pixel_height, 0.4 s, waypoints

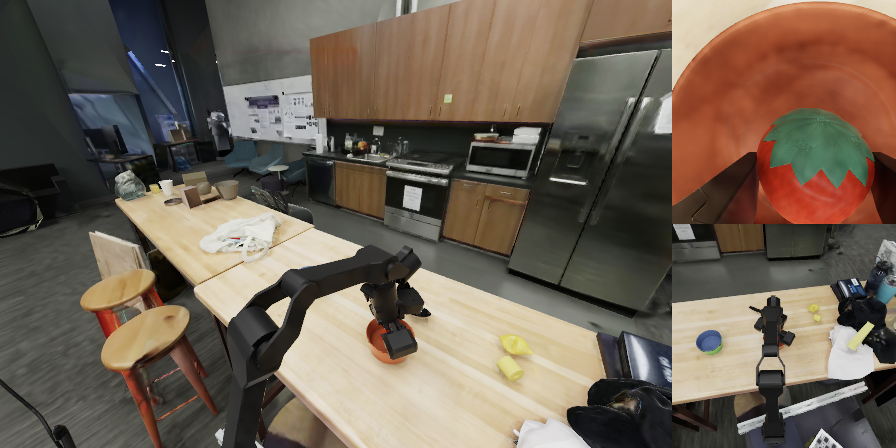R 114 514 441, 18 97 16, 21 12 -97, 38. Camera 566, -2 43 90, 100 4 0

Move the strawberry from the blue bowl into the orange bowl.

R390338033500501500520
